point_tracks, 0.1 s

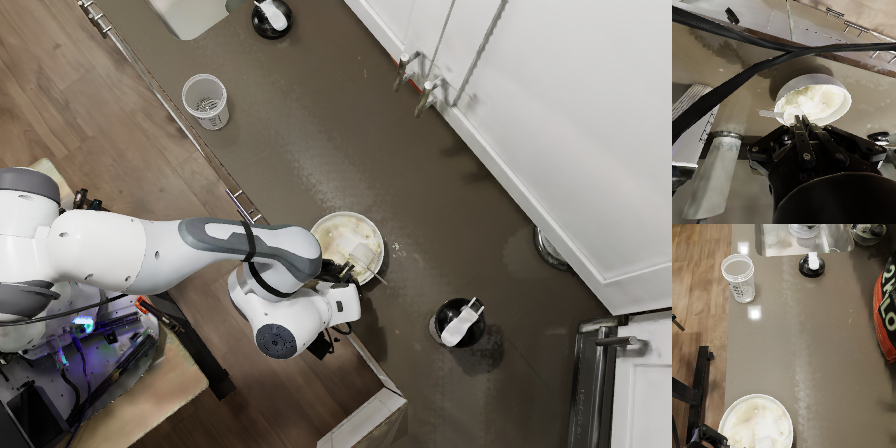R 22 91 1443, 34 -28 90, -79 -61 11, 8. Camera 1548, 1 -19 -98
0: (325.7, 290.7, 1.336)
1: (352.2, 273.2, 1.442)
2: (341.3, 264.7, 1.445)

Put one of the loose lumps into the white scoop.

0: (327.3, 290.3, 1.340)
1: (352.1, 271.7, 1.447)
2: (344.2, 265.6, 1.449)
